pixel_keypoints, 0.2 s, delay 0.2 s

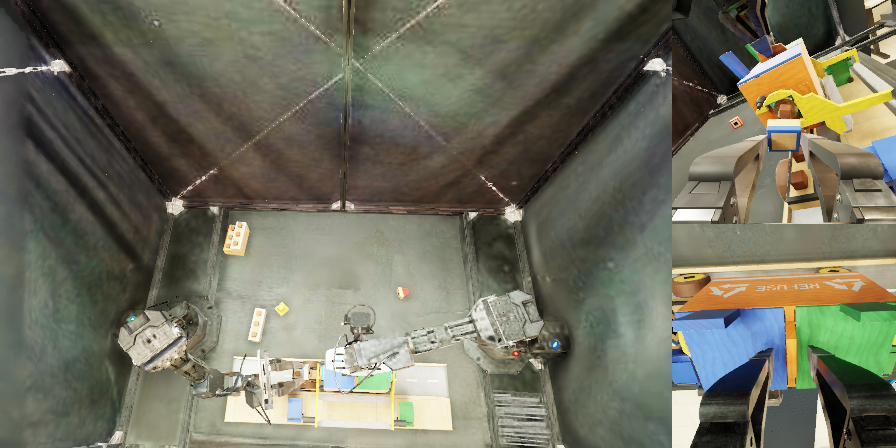R 53 367 1008, 0 43 90, 100 3 -2, 26. L -96 403 1068, 99 -8 13, 8 100 2, 30. Camera 1240, 0 -44 -90

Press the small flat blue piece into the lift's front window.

R523706500517714500525715501 L421732498465730497465718497
